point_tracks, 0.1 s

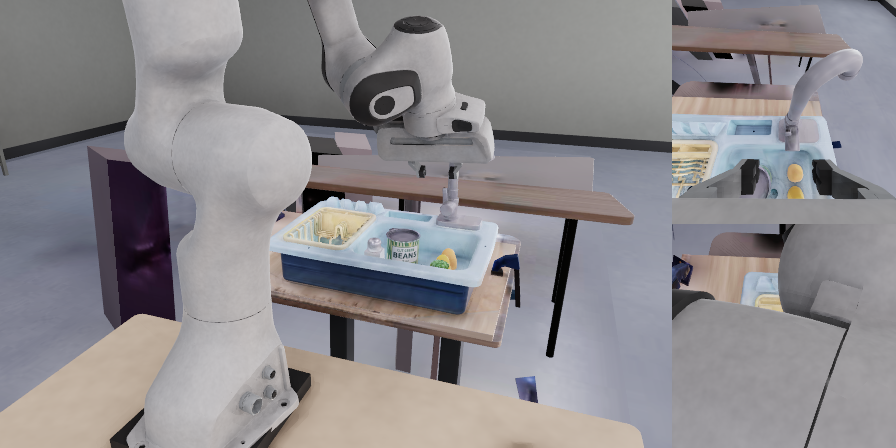R 185 -95 939, 24 69 68, 92 8 -40, 46. Camera 467, -1 -93 -37
0: (429.9, 117.2, 0.858)
1: (419.6, 171.2, 0.952)
2: (455.2, 172.6, 0.926)

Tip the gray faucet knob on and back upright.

0: (432.2, 122.7, 0.869)
1: (422.8, 173.4, 0.968)
2: (458.8, 174.2, 0.941)
